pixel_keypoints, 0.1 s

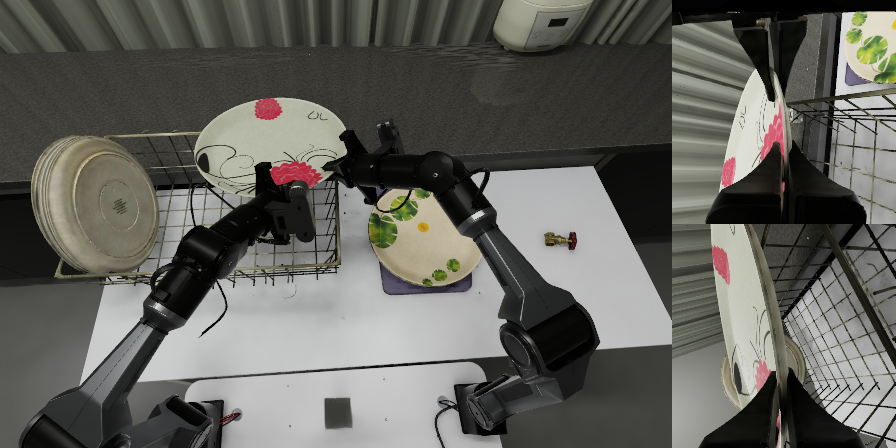R -11 -107 666, -75 -14 64, 35 75 57, 3. L -73 -67 638, 43 -50 75, 15 86 48, 3. Camera 865, 0 -47 -88

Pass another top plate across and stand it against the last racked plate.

R547419499493410502497421497 L420495492461452489459439493
